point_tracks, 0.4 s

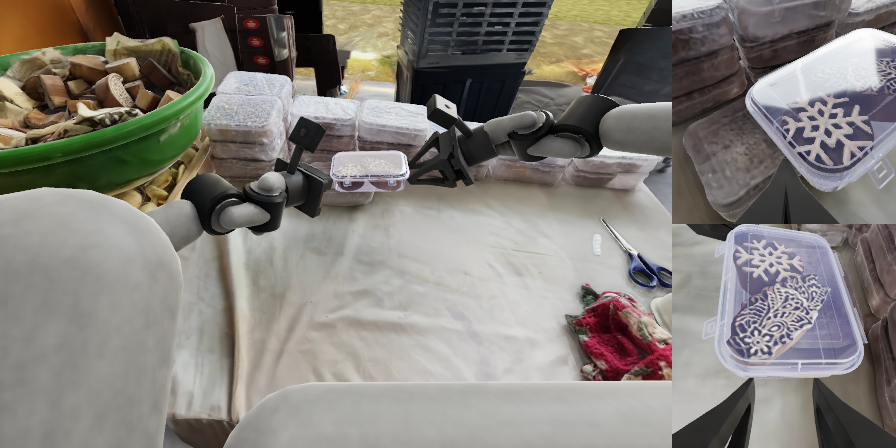R 141 -94 598, -78 29 55, 13 -78 61, 37. L -15 -79 606, 57 -23 79, 78 46 -43, 0. Base. Camera 455, -1 -70 -71
0: (482.9, 143.5, 0.532)
1: (414.7, 182.9, 0.581)
2: (414.4, 161.2, 0.615)
10: (282.0, 190.4, 0.512)
11: (332.1, 182.7, 0.602)
12: (323.7, 178.3, 0.611)
base: (0.000, 0.000, 0.000)

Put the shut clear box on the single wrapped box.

0: (456.5, 130.9, 0.558)
1: (393.5, 170.9, 0.603)
2: (393.2, 150.2, 0.638)
10: (266.6, 184.0, 0.530)
11: (314.8, 176.6, 0.624)
12: (306.5, 172.8, 0.632)
